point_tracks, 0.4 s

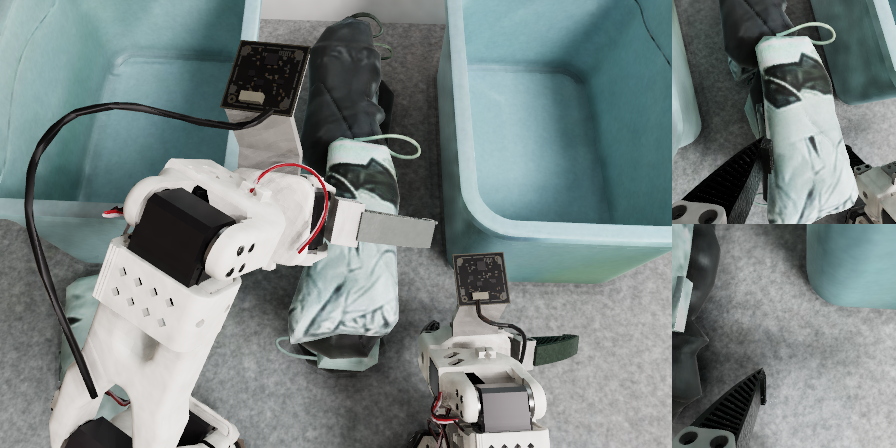R 111 99 527, -4 -12 99, 100 -2 3, 111. L -10 -11 382, 29 -9 95, 95 16 -27, 91. Camera 563, 1 -40 -92
0: (496.2, 380.4, 0.408)
1: (385.3, 332.1, 0.525)
2: (524.9, 327.8, 0.529)
10: (242.3, 223.8, 0.267)
11: (402.7, 220.7, 0.367)
12: (247.0, 194.8, 0.397)

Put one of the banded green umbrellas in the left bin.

0: (496.3, 377.3, 0.408)
1: (385.3, 329.7, 0.525)
2: (525.0, 325.4, 0.529)
10: (271.7, 202.3, 0.306)
11: (393.3, 229.3, 0.413)
12: (250.5, 211.7, 0.435)
